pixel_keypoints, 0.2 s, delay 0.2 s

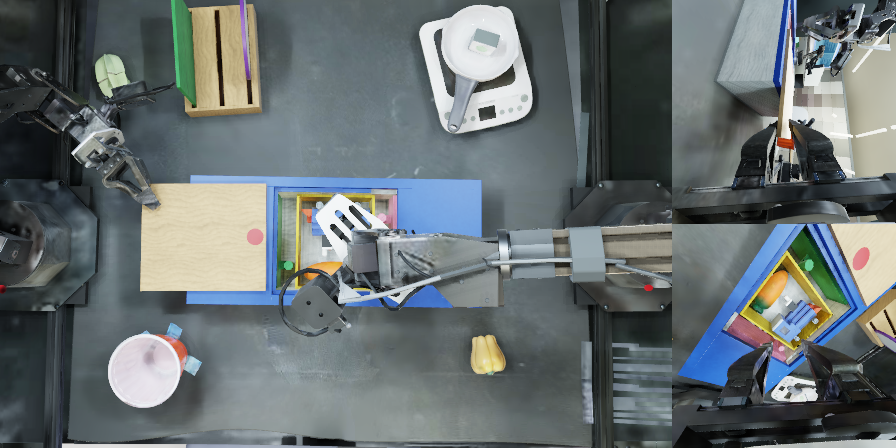R 35 19 722, -11 -5 99, -69 -72 -12, 42. L -260 -32 750, 72 68 15, 14 8 -99, 10. Camera 848, 1 -6 -100

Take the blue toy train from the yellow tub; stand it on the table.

R522542505527535503495507504 L252379499315470495321468507
